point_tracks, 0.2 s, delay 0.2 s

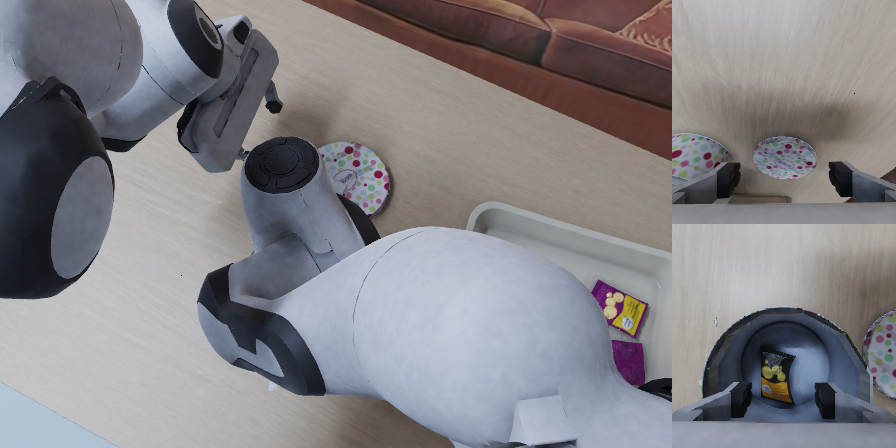R -51 68 853, -1 44 90, 44 -81 40, 54. L -103 -131 922, 49 51 70, 31 -86 41, 78. Camera 873, 0 -43 -90
0: (291.4, 237.9, 0.746)
1: (283.2, 301.0, 0.839)
2: (309.3, 253.2, 0.868)
10: (208.7, 73.3, 0.837)
11: (274.7, 103.3, 0.942)
12: (250.1, 159.5, 0.901)

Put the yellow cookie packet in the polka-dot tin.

0: (291.4, 237.9, 0.740)
1: (283.4, 301.3, 0.834)
2: (310.5, 251.3, 0.863)
10: (208.5, 73.2, 0.837)
11: (274.5, 103.4, 0.941)
12: (250.0, 159.3, 0.901)
